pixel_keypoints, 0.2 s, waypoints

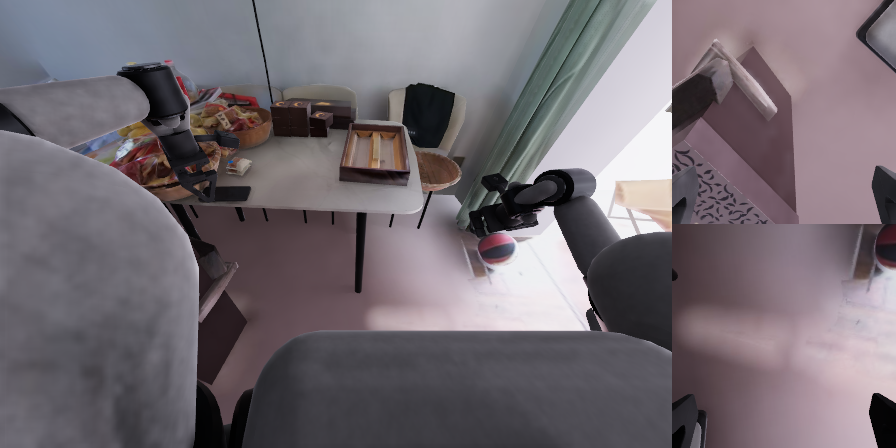R 418 5 620, 14 29 95, 97 -21 -8, 89. L -308 -84 526, -1 69 72, 62 57 -54, 89. Base. Camera 508, 0 -70 -72

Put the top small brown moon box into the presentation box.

R685469468635501474677487475 L330342449366442455352410460 B500500500
